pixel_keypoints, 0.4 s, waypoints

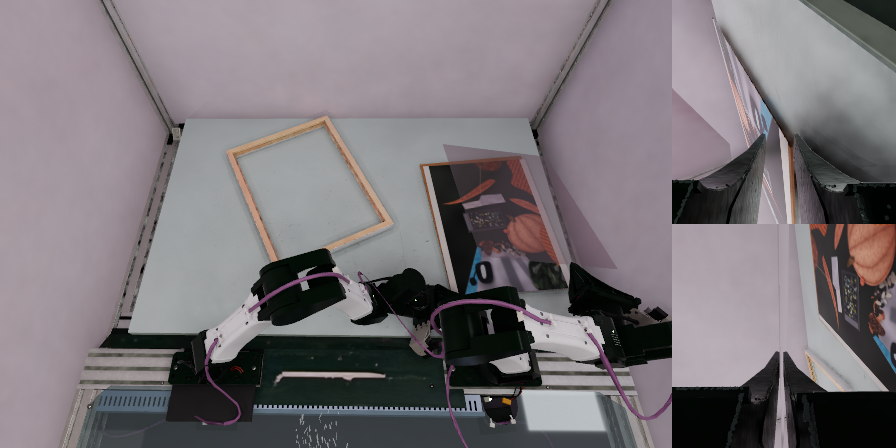R 503 94 832, 26 -68 68, -14 67 73, 2. L 281 184 974, 92 25 31, -39 44 81, 20. Camera 959, -2 -50 -87

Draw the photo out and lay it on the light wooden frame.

R750640500742564503738571497 L574598510611616505616613522
